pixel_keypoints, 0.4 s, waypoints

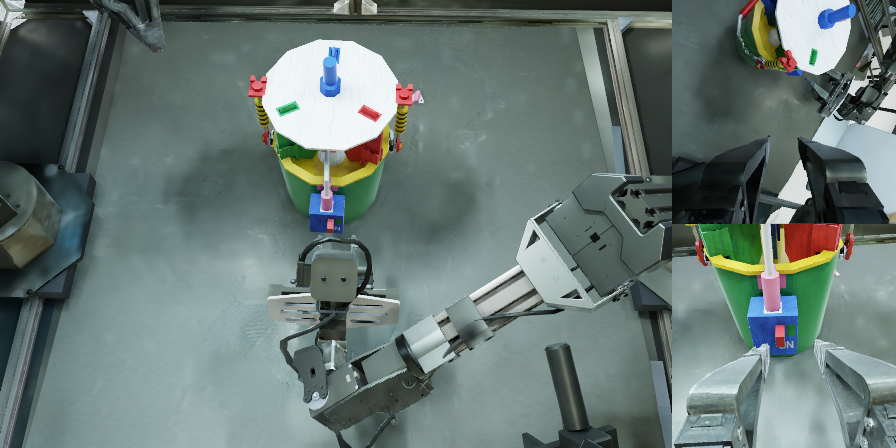R 1 25 804, 4 -75 66, 100 3 -2, 35. L -197 -198 685, 44 69 57, 51 33 -79, 26. Camera 836, -1 -44 -90

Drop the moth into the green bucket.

R531638475500528489549522487 L243104500325230497312223502
